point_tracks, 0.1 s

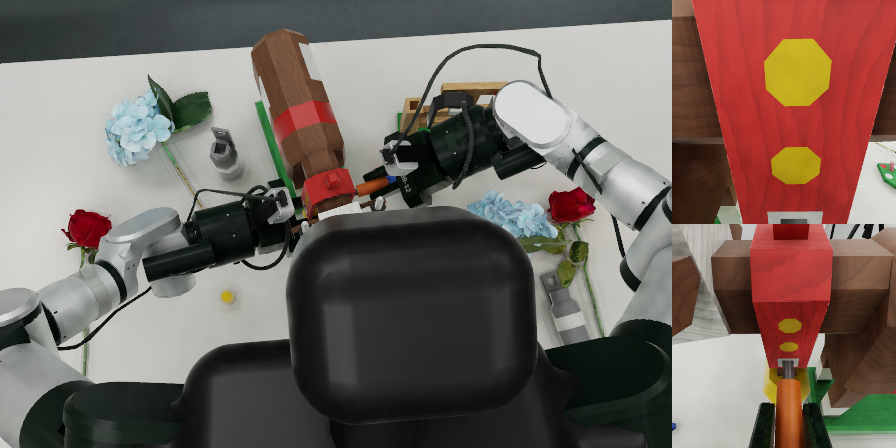R 61 -57 1023, -83 37 42, -31 -93 21, 18. L -26 -23 1044, 94 -26 24, 31 93 -22, 22. Camera 1192, 0 -22 -98
0: (448.2, 153.1, 0.972)
1: (380.5, 197.6, 1.019)
2: (372.4, 174.4, 1.027)
10: (243.4, 229.8, 1.016)
11: (323.3, 221.9, 1.040)
12: (315.0, 196.8, 1.049)

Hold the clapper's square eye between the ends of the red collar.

0: (441.7, 155.3, 0.972)
1: (372.4, 194.4, 1.020)
2: (368.1, 182.2, 1.024)
10: (243.3, 229.8, 1.016)
11: (321.0, 215.4, 1.042)
12: (317.0, 203.4, 1.047)
